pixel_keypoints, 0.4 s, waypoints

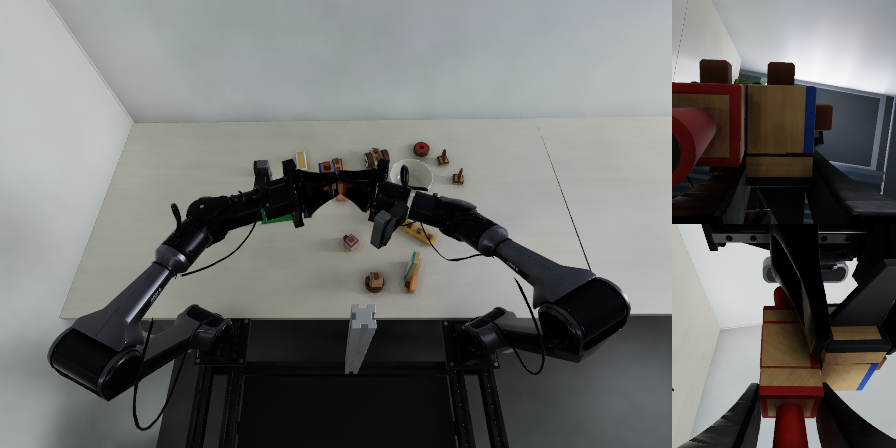R 17 -82 714, -93 -31 20, 3 -60 -80, 31. L -12 -72 666, 93 -30 21, -1 -60 -80, 31. Camera 934, 0 -48 -88

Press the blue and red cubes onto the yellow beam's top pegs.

R565468511509448500508438535 L432469503493437524494448487
